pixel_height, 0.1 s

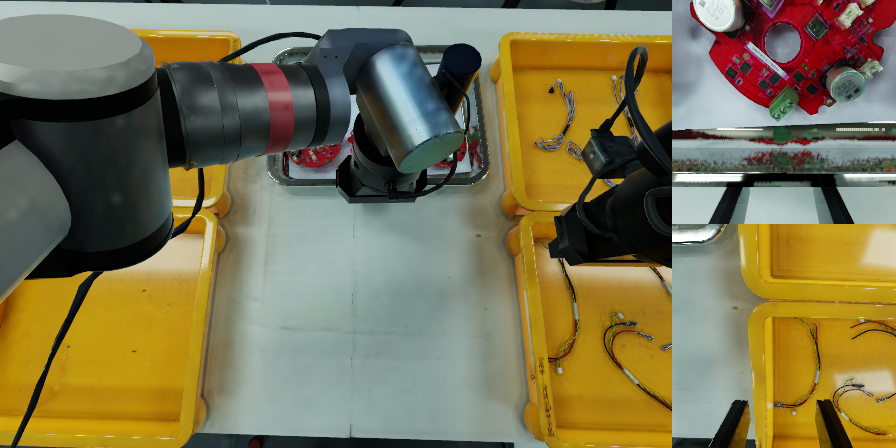R 285 451 106, 0 100 -1, 100 0 1, 47. L 59 559 216, 0 100 -1, 100 0 1, 47. Camera 589, -1 96 29, 100 1 0

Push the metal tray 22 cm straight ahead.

R583248138500500500501 L379185031501499500501
